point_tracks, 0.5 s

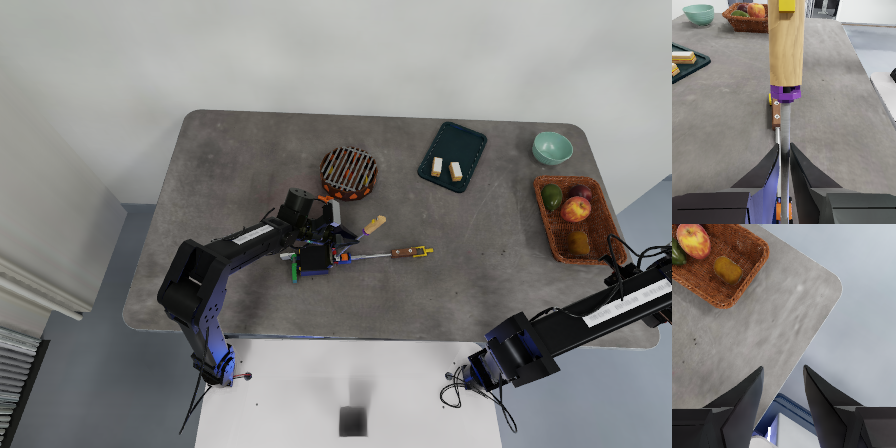R 573 144 738, 34 24 91, 54 74 -40, 33. L 47 41 953, 87 20 45, 6 86 -50, 7. Camera 979, 2 -49 -87
0: (654.0, 292.2, 0.629)
1: (616.2, 286.0, 0.748)
2: (639.2, 308.3, 0.727)
10: (311.8, 231.1, 0.899)
11: (354.8, 244.8, 0.946)
12: (354.0, 235.5, 0.959)

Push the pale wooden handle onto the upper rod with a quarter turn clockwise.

0: (654.1, 292.3, 0.628)
1: (616.1, 285.9, 0.748)
2: (639.5, 308.6, 0.727)
10: (326.1, 228.9, 0.892)
11: (362.0, 245.7, 0.959)
12: (361.2, 238.8, 0.969)
